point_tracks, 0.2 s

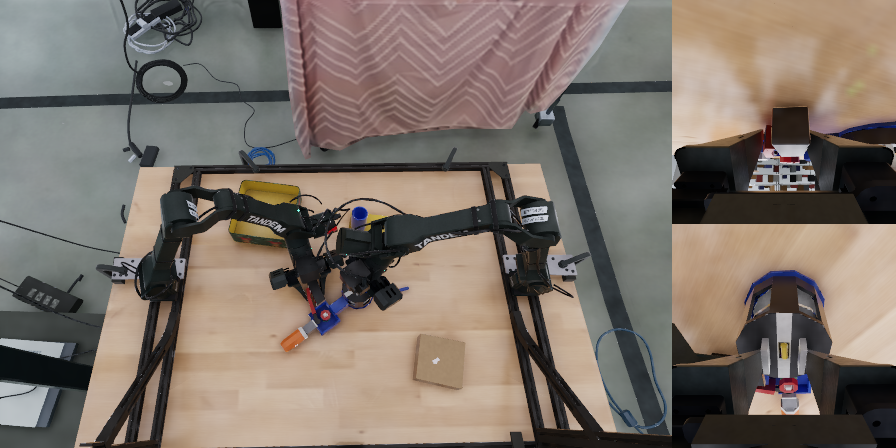R 57 149 977, -29 58 77, 56 75 -35, 33. L -56 179 1028, 26 91 32, 93 -32 16, 40. Camera 1019, 0 -43 -90
0: (377.1, 260.0, 0.885)
1: (352.9, 276.3, 0.986)
2: (365.6, 293.7, 0.968)
10: (300.7, 252.2, 0.989)
11: (325.1, 289.5, 1.033)
12: (303.0, 297.7, 1.023)

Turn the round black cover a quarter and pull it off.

0: (376.9, 259.2, 0.884)
1: (356.8, 281.5, 0.979)
2: (361.8, 287.9, 0.972)
10: (300.6, 252.2, 0.989)
11: (317.7, 292.2, 1.030)
12: (310.4, 294.9, 1.027)
